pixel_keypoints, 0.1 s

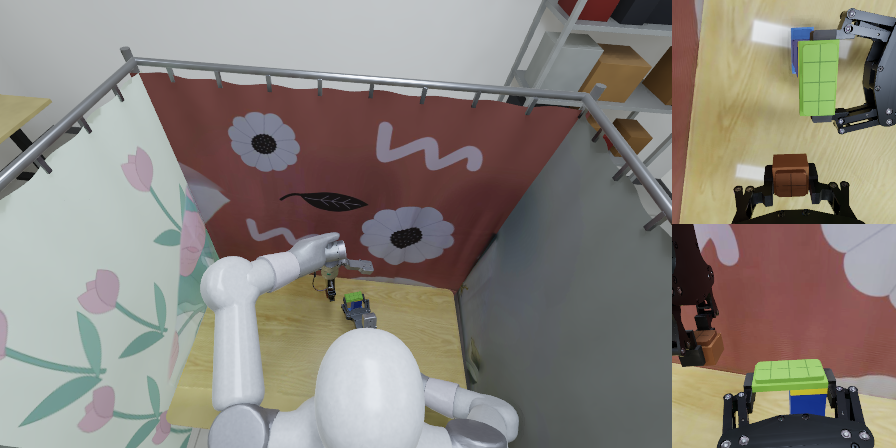R 67 281 1185, -22 -77 60, 97 -16 16, 63. L -23 244 1167, -2 62 78, 22 77 -61, 31. Camera 1230, 3 -63 -77

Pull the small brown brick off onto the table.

R527660500508617501528610499 L480585533482616534480602527
